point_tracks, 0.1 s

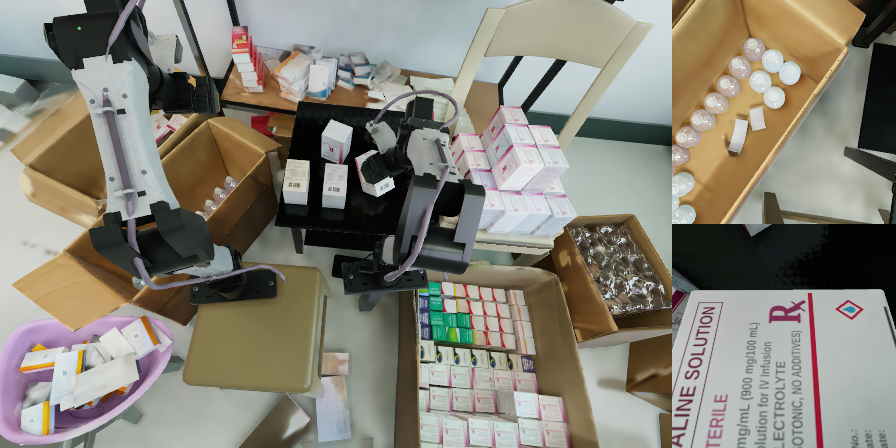R 106 -143 829, -35 7 93, 81 -47 34, 53. L -294 -224 611, -6 -7 100, 100 -7 6, 94. Camera 790, 4 -41 -91
0: (402.4, 156.0, 0.717)
1: (365.9, 174.4, 0.816)
2: (387.8, 162.7, 0.841)
10: (148.3, 82.2, 0.491)
11: (211.8, 104.4, 0.614)
12: (150.2, 107.2, 0.608)

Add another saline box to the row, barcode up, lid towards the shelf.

0: (398.3, 145.4, 0.706)
1: (375.2, 166.1, 0.818)
2: (386.9, 162.3, 0.826)
10: (148.3, 82.2, 0.491)
11: (211.8, 104.3, 0.614)
12: (150.2, 107.2, 0.608)
